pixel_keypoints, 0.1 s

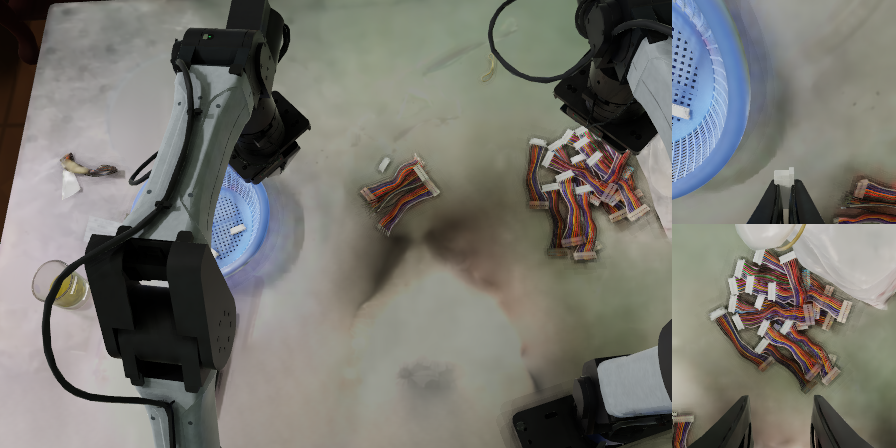R 293 -106 727, 28 18 94, 69 65 -33, 31. L -77 -76 862, 11 33 94, 73 -67 14, 7. Camera 864, -11 -35 -93

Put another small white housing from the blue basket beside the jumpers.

R782291500749331501791377499 L456346526478409520466423521
